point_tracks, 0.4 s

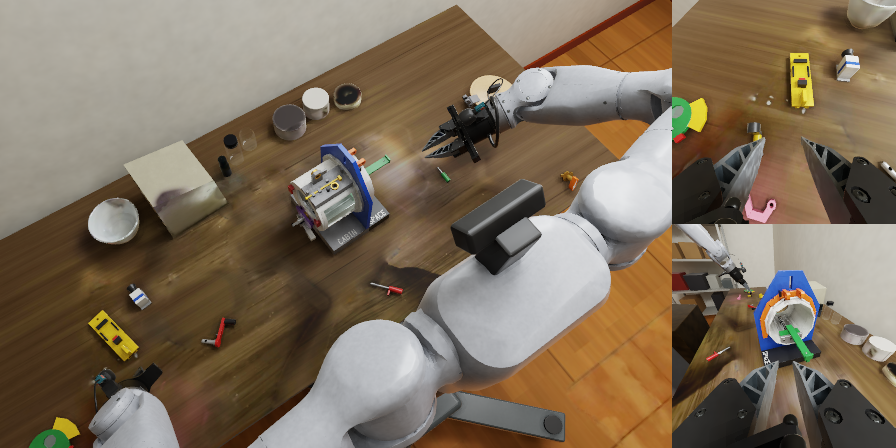R 206 -161 1130, -85 42 31, -29 -87 40, 16. L -416 330 1029, -39 5 92, 65 -69 31, 42. Camera 1134, 0 -42 -91
0: (478.8, 126.0, 1.092)
1: (431.3, 158.6, 1.122)
2: (425.5, 145.4, 1.137)
10: (132.2, 402.7, 0.918)
11: (143.0, 374.5, 1.039)
12: (119.2, 398.7, 1.019)

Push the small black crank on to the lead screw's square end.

0: (478.8, 126.1, 1.092)
1: (431.2, 158.7, 1.122)
2: (425.4, 145.3, 1.137)
10: (109.2, 416.5, 0.910)
11: (122.8, 387.3, 1.031)
12: (98.4, 413.1, 1.010)
